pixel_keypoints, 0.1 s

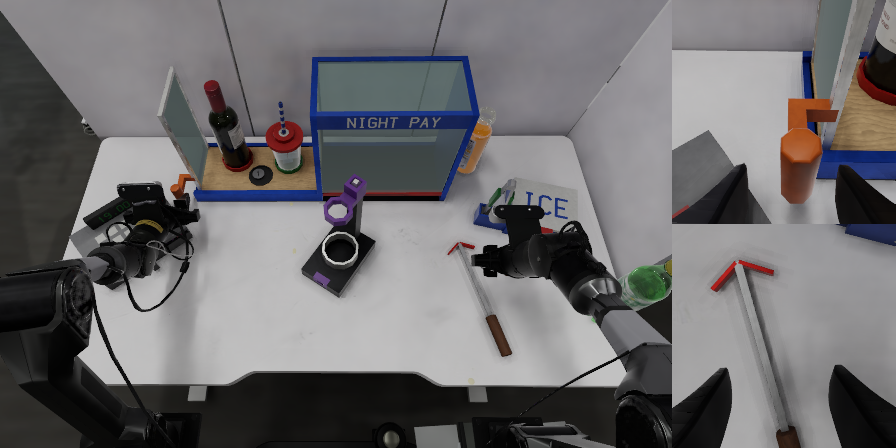R 307 71 791, 1 14 99, 100 2 -1, 52. L -344 -52 898, 1 -52 86, 100 -2 -2, 46. Camera 855, -1 -47 -88

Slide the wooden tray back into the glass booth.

R692551500645556500680557500 L321500513355455511328455510
